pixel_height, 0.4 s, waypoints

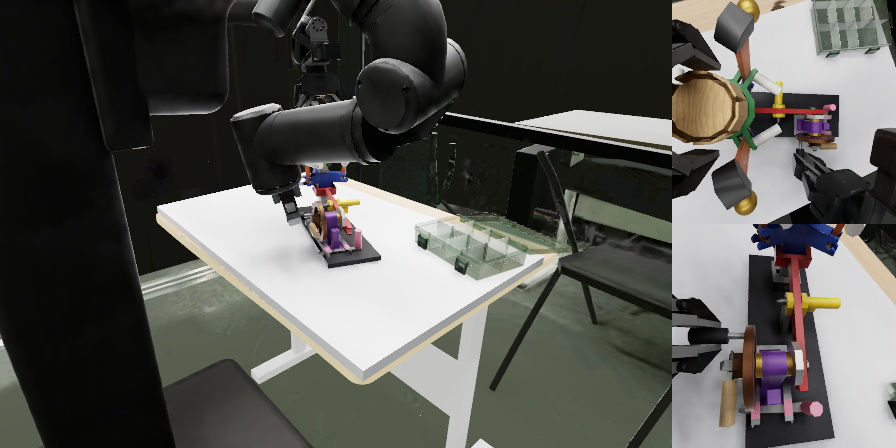R -89 328 810, 13 89 43, 28 38 -88, 17. L -35 187 973, 8 97 -23, -95 0 -31, 79. Camera 402, 0 40 92, 100 0 0

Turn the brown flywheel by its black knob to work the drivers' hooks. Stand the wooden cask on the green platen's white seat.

R293215073501500501483 L321102275500500500501
